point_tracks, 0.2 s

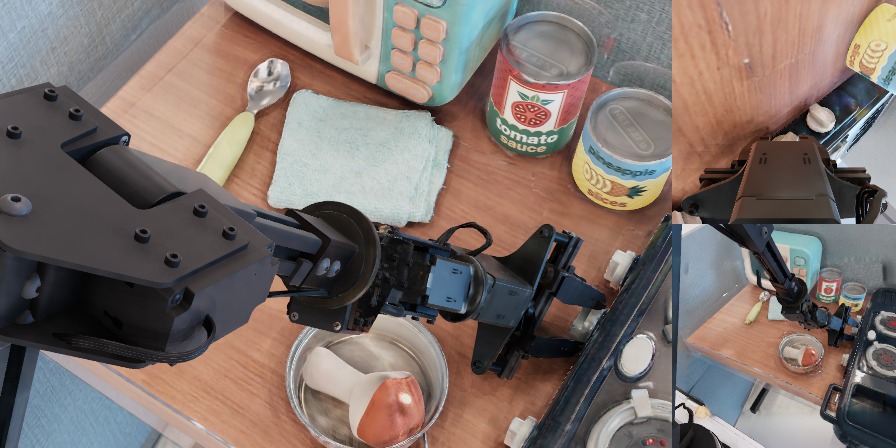R 147 57 655, 77 20 60, 41 -88 -23, 26. Camera 610, 0 -54 -84
0: (432.4, 282.4, 0.583)
1: (552.9, 346.2, 0.660)
2: (586.2, 283.5, 0.650)

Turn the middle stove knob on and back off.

0: (454.0, 233.9, 0.581)
1: (555.3, 328.5, 0.657)
2: (585.1, 275.3, 0.657)
